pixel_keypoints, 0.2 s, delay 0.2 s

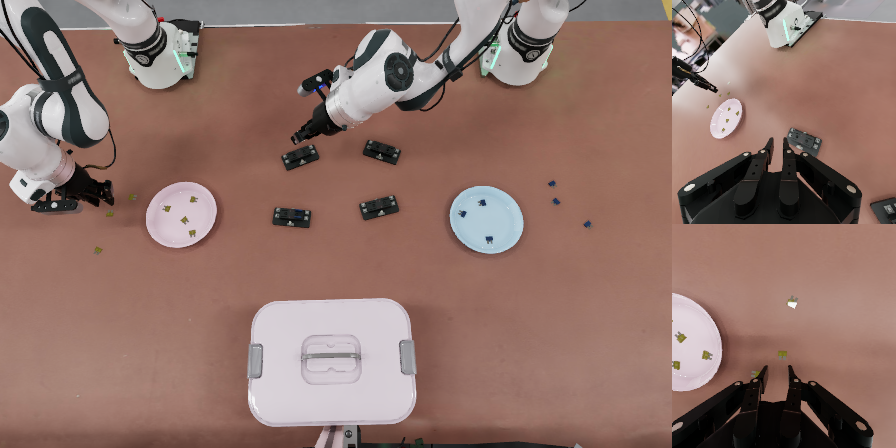R -604 -60 1086, 6 33 94, -100 8 3, 35. L -91 -212 1029, -59 17 79, 63 -53 58, 18. Camera 1034, -2 -35 -94

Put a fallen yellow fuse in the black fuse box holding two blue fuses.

R240440503276468503258471501 L491346501468369499459376503
